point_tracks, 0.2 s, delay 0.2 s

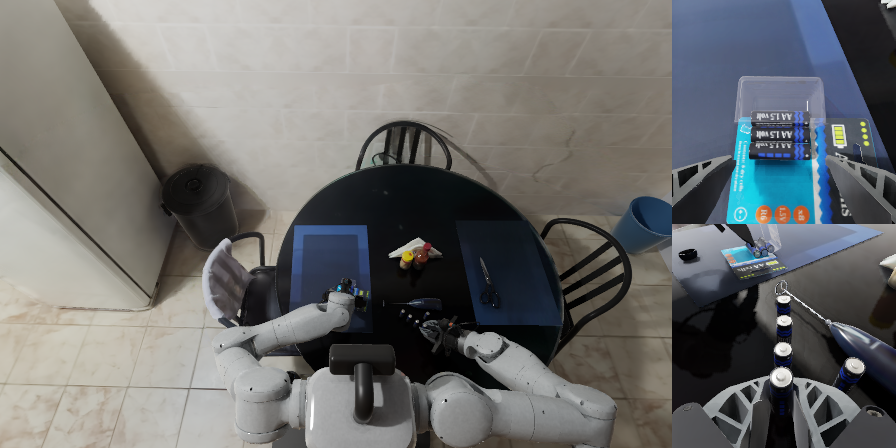R 304 357 1318, -62 -9 78, 63 -64 44, 13. L 37 257 1390, 11 -1 99, 98 17 -11, 63. Camera 1331, 0 -56 -83
0: (454.7, 339.4, 1.225)
1: (421.9, 331.8, 1.311)
2: (427.1, 324.5, 1.325)
10: (343.2, 302.1, 1.270)
11: (357.5, 297.3, 1.385)
12: (335.0, 293.1, 1.394)

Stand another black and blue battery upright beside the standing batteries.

0: (454.1, 340.0, 1.232)
1: (421.9, 332.0, 1.319)
2: (426.2, 325.8, 1.332)
10: (343.7, 300.8, 1.290)
11: (357.8, 296.1, 1.405)
12: (335.5, 292.0, 1.414)
